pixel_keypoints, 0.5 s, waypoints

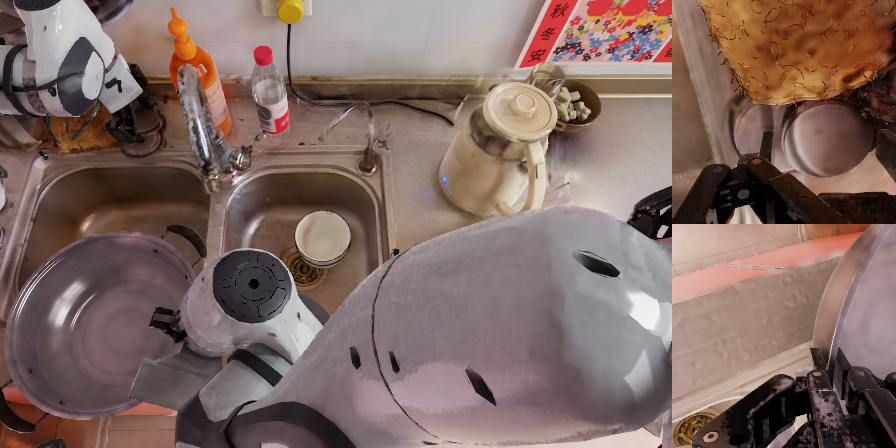R -213 168 711, -42 34 84, -89 -35 -30, 11. L -389 -204 977, 3 30 95, 9 -95 30, 75. Camera 818, 1 -44 -90

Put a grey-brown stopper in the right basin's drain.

R362672531356691524342685529 L282299503312333496306368508
